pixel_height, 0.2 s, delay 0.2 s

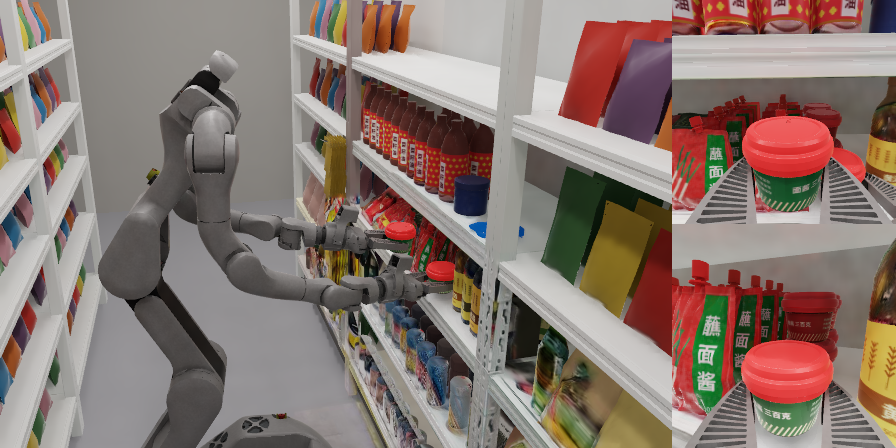R 314 817 1749, 81 16 56, 57 0 -82, 83. L 192 719 1821, 96 16 22, 22 0 -98, 82. Base. Camera 864, 0 34 94, 100 0 0

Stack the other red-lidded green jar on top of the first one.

R437276063500499500477 L399241145500500500478 B500500500
